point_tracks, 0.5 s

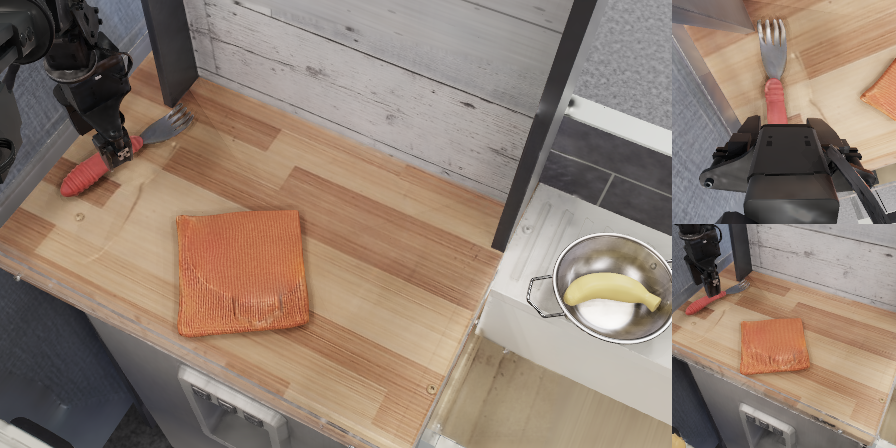R -202 -74 689, -1 51 86, 63 67 -39, 40. Camera 604, 0 -52 -86
0: (59.9, 37.5, 0.586)
1: (81.4, 115.1, 0.700)
2: (117.7, 159.4, 0.677)

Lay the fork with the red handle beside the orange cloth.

0: (55.9, 30.5, 0.592)
1: (77.9, 109.3, 0.707)
2: (115.8, 151.6, 0.684)
